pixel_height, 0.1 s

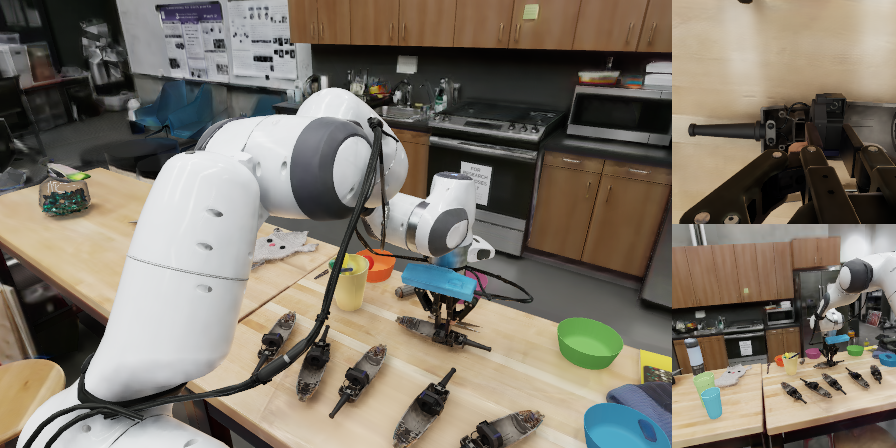R 204 628 782, -1 100 -3, -84 1 54, 20. Camera 676, -2 43 90, 100 4 0

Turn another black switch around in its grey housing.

R444326045503500499480
